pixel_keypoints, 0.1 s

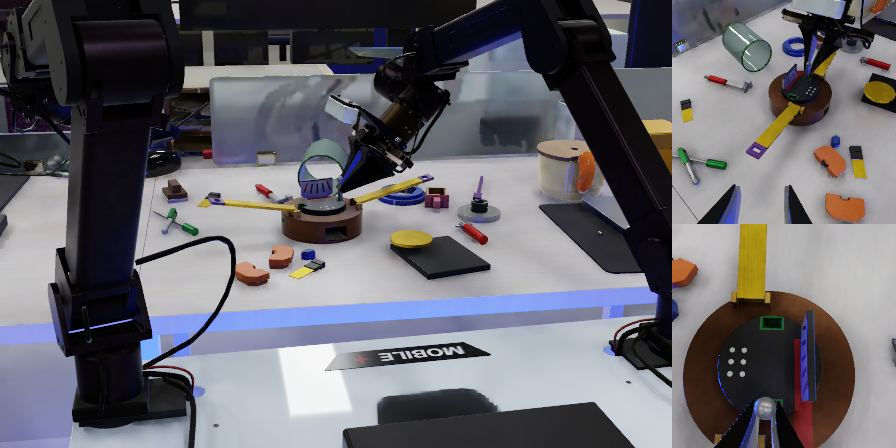R 14 -58 1228, -67 74 1, -37 -35 86, 8. L -208 -114 1015, 58 14 80, 77 22 -59, 23. Camera 437, 1 -94 -35

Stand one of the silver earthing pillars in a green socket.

R564355501513449503507441500 L250324500343365499318357501
